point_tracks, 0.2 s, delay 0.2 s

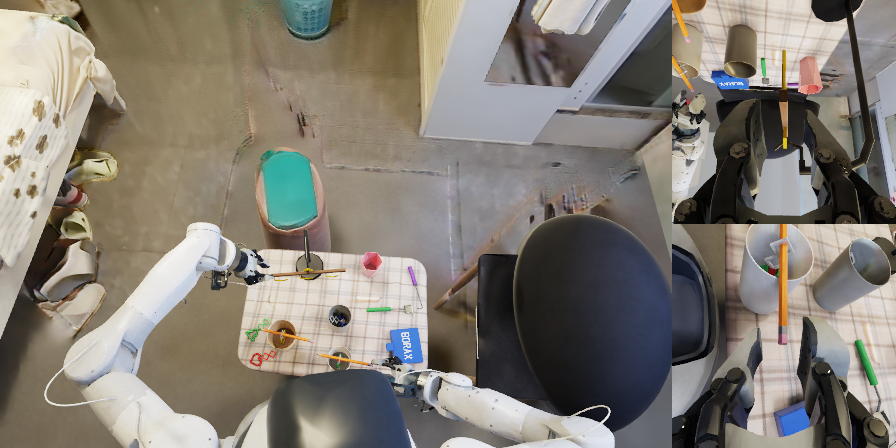R 110 417 1255, -82 -11 57, 17 -98 5, 28. L -197 137 1216, 48 34 81, -8 -90 42, 30. Camera 1433, 2 -42 -91
0: (411.6, 380.6, 1.187)
1: (372.4, 375.7, 1.253)
2: (375.1, 359.2, 1.256)
10: (237.7, 261.2, 1.119)
11: (266.0, 264.2, 1.227)
12: (266.2, 281.1, 1.205)

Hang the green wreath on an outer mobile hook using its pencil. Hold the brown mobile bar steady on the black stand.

0: (407.6, 379.3, 1.194)
1: (368.8, 374.2, 1.260)
2: (371.6, 358.1, 1.263)
10: (241.9, 263.3, 1.132)
11: (269.6, 266.3, 1.240)
12: (269.8, 283.0, 1.218)
